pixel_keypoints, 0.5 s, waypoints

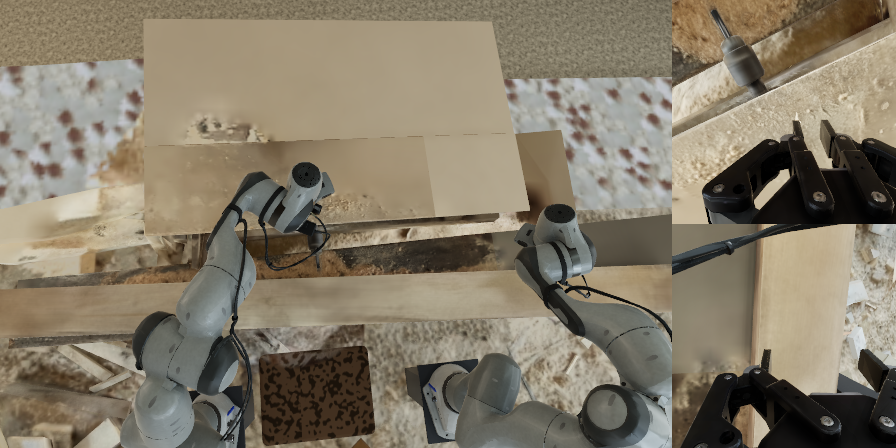R 626 158 1338, 23 55 81, 10 81 -58, 85. L -118 -48 1353, -14 20 97, -93 -36 -6, 23. Camera 1489, 1 -24 -97

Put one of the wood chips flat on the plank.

R707548500695556498706597502 L467464505457474505472484505
